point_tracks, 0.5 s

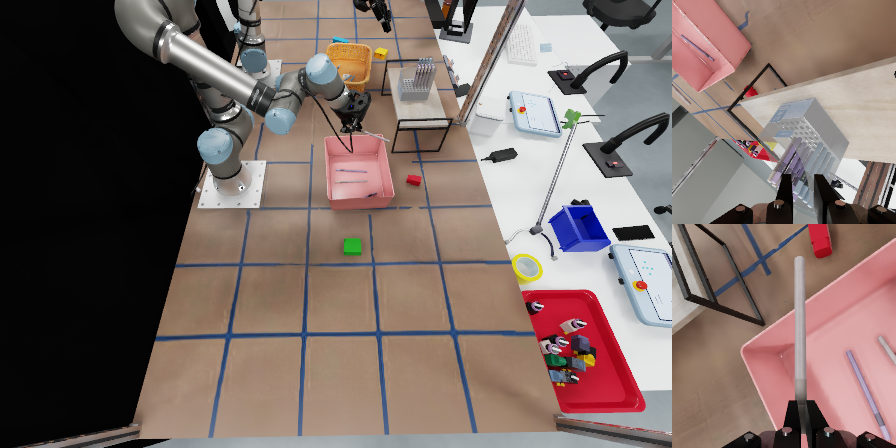R 82 -355 1072, 41 24 88, -40 91 -6, 7. L 213 -811 1202, 34 93 12, 58 -31 75, 17. Camera 979, -1 -49 -87
0: (345.8, 108.9, 0.966)
1: (359.6, 124.9, 1.073)
2: (356.7, 131.4, 1.071)
10: (378.0, -0.8, 1.187)
11: (389.2, 29.8, 1.216)
12: (385.2, 28.1, 1.188)

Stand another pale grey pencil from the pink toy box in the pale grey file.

0: (368.6, 72.0, 0.900)
1: (384.0, 80.3, 0.999)
2: (379.1, 83.8, 1.009)
10: (359.2, -8.1, 1.267)
11: (360.1, 25.4, 1.334)
12: (363.1, 23.5, 1.301)
